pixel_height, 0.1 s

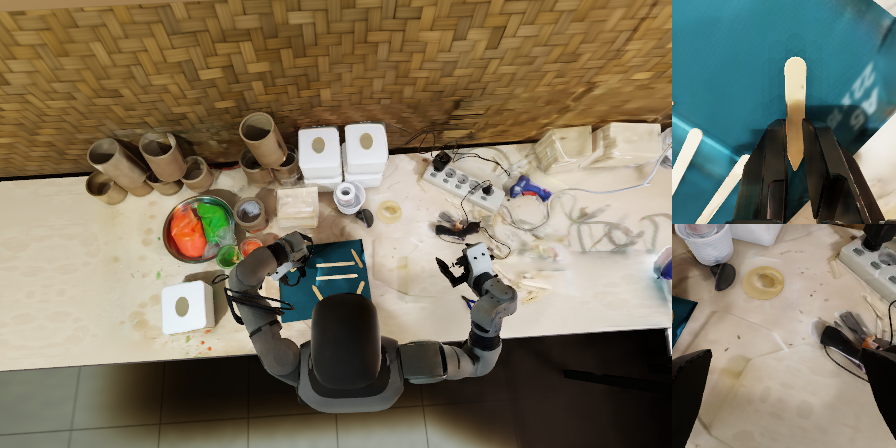R 291 889 206, -35 59 73, 91 4 41, 82. L -113 1066 220, -1 100 0, -58 0 82, 9. Camera 1089, -1 95 30, 100 1 0

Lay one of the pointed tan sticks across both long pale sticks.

R454254200500500500500 L307263045499478499491
